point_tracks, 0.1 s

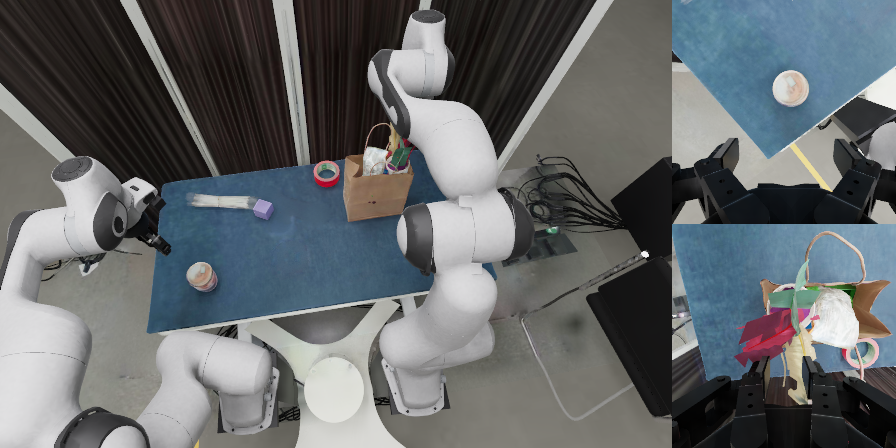R 201 -293 1064, 2 46 89, -100 5 -1, 30. L -474 52 946, 1 47 88, 86 45 -25, 82. Camera 1202, -2 -47 -88
0: (411.6, 92.2, 0.957)
1: (413.1, 123.8, 1.064)
2: (396.2, 124.7, 1.064)
10: (130.7, 222.3, 0.840)
11: (168.8, 253.2, 0.933)
12: (140.0, 235.2, 0.958)

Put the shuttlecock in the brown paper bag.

0: (415.8, 74.3, 0.908)
1: (424.0, 109.0, 1.014)
2: (392.1, 110.6, 1.014)
10: (130.7, 222.4, 0.840)
11: (168.8, 253.3, 0.933)
12: (139.9, 235.3, 0.959)
